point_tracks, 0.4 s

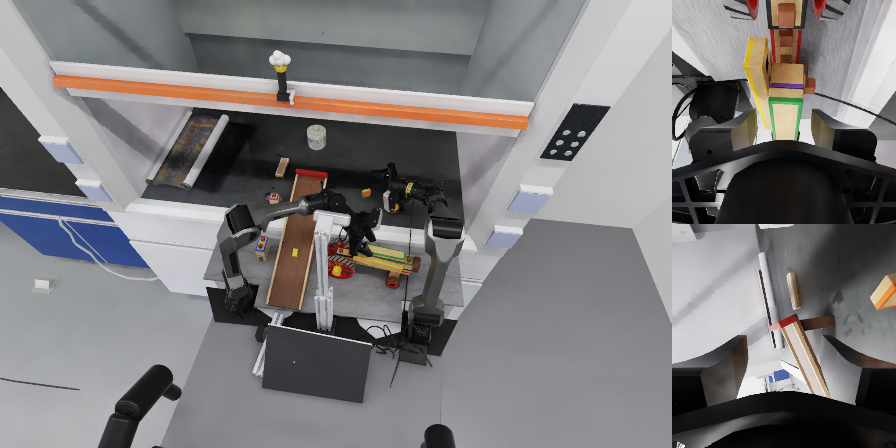R 137 -157 1306, -80 -30 52, 15 74 66, 54. L 109 71 1172, 54 62 57, 24 -76 60, 53. Camera 1108, 1 -58 -82
0: (405.0, 188.0, 1.244)
1: (373.7, 171.0, 1.282)
2: (375.3, 188.0, 1.330)
10: (350.6, 222.8, 1.104)
11: (372.3, 237.2, 1.194)
12: (368.1, 255.5, 1.151)

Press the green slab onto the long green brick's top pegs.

0: (404.9, 186.2, 1.238)
1: (374.9, 172.5, 1.291)
2: (375.4, 180.4, 1.313)
10: (349.6, 221.1, 1.099)
11: (371.7, 235.4, 1.190)
12: (367.4, 254.1, 1.145)
